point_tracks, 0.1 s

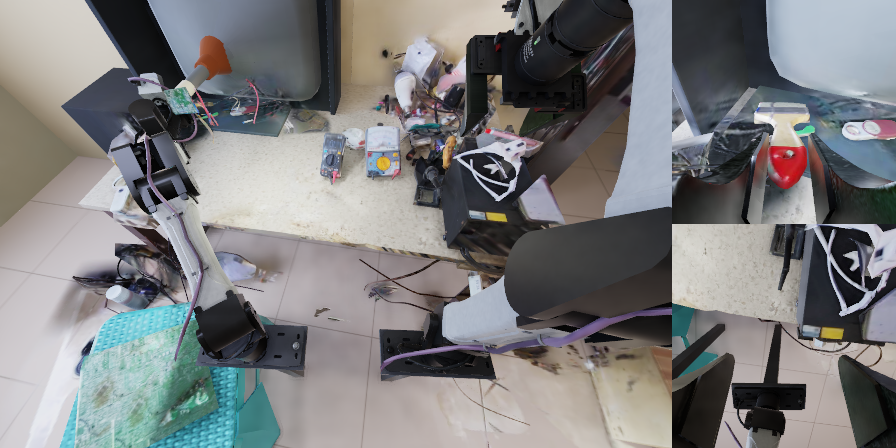R 243 -150 389, 3 6 100, 100 2 -3, 87. L -479 -368 785, -12 -90 42, 99 -12 2, 32. Camera 568, -2 -56 -83
0: (561.7, 75.3, 0.270)
1: (459.5, 125.5, 0.391)
2: (530.7, 126.1, 0.388)
10: (175.0, 133.8, 0.735)
11: (189.3, 103.8, 0.786)
12: (172.4, 105.6, 0.785)

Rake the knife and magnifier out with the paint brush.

0: (561.7, 75.2, 0.270)
1: (459.5, 125.5, 0.391)
2: (530.7, 126.2, 0.388)
10: (181.5, 145.8, 0.765)
11: (191.3, 117.8, 0.820)
12: (185.1, 118.4, 0.820)
